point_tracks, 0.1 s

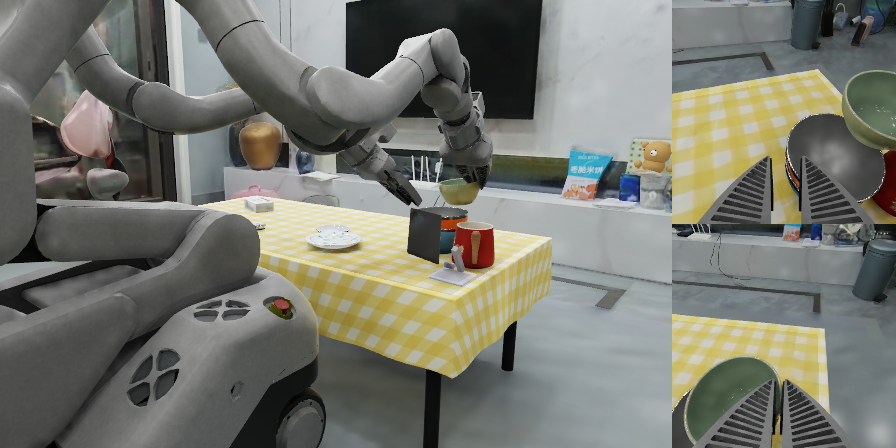R 320 -93 1186, 38 48 79, 86 12 -49, 6. L 183 -59 1276, 67 57 47, 50 11 -86, 28. Camera 338, 0 -98 -22
0: (468.5, 151.4, 1.091)
1: (472.7, 182.3, 1.192)
2: (484.3, 183.3, 1.179)
10: (380.4, 168.8, 1.220)
11: (418.0, 200.4, 1.256)
12: (405.6, 198.9, 1.297)

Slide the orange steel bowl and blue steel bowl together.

0: (468.6, 151.4, 1.091)
1: (474.3, 182.4, 1.190)
2: (483.1, 183.1, 1.181)
10: (381.5, 167.2, 1.220)
11: (419.8, 198.3, 1.255)
12: (407.0, 196.9, 1.298)
